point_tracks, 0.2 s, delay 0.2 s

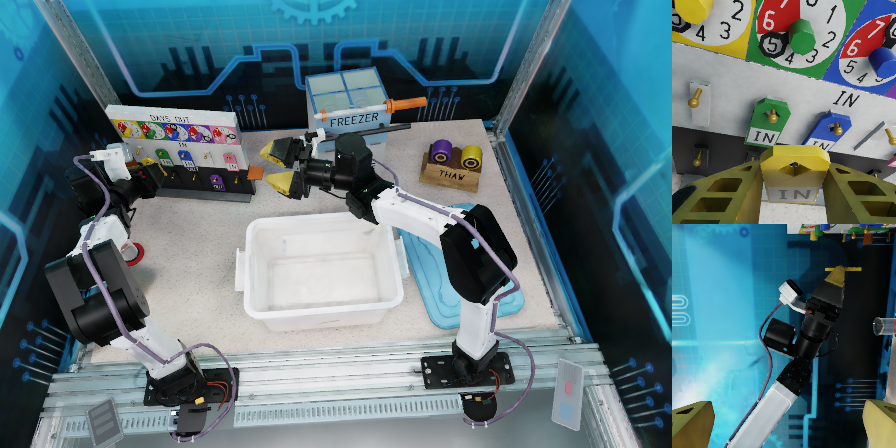R -140 -119 832, -99 -14 8, -1 52 85, 73. L -442 -134 959, 22 -62 75, 94 -7 -33, 30. Camera 945, 0 -53 -85
0: (325.4, 174.3, 0.822)
1: (265.1, 151.6, 0.792)
2: (271.3, 180.6, 0.872)
10: (120.1, 196.9, 0.869)
11: (159.5, 167.0, 0.951)
12: (143.1, 169.2, 0.967)

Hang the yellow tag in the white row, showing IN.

0: (325.4, 174.3, 0.822)
1: (265.1, 151.4, 0.792)
2: (271.4, 180.7, 0.872)
10: (111.2, 196.2, 0.893)
11: (147.1, 169.4, 0.984)
12: (130.7, 169.2, 0.990)
